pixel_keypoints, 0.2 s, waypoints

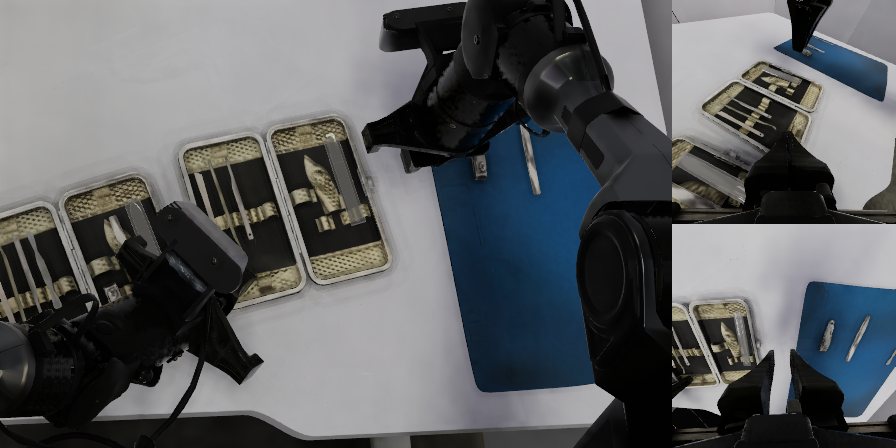R 77 -62 911, -22 32 92, 94 -18 29, 20. L -83 50 871, 46 -22 86, 70 69 -20, 0. Camera 851, 22 -33 -92

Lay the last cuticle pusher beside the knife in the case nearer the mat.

R687294508616387508652379506 L315655503407606505391581505
